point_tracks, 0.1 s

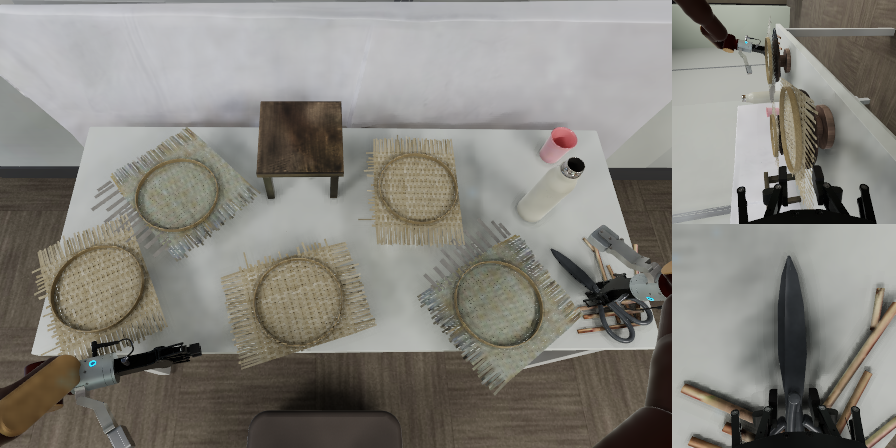R 612 156 1022, -9 20 98, 80 -57 19, 31. L -275 244 841, 94 -17 29, -20 44 88, 25. Camera 994, 3 -40 -91
0: (636.6, 287.7, 0.905)
1: (589.9, 297.1, 1.017)
2: (605.0, 284.0, 1.027)
10: (125.8, 367.2, 0.805)
11: (194.3, 352.9, 0.861)
12: (192.2, 348.6, 0.821)

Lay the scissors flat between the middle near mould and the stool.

0: (636.6, 287.7, 0.905)
1: (594.5, 293.1, 1.020)
2: (600.4, 288.0, 1.024)
10: (125.9, 367.4, 0.805)
11: (194.5, 353.1, 0.861)
12: (192.3, 348.7, 0.820)
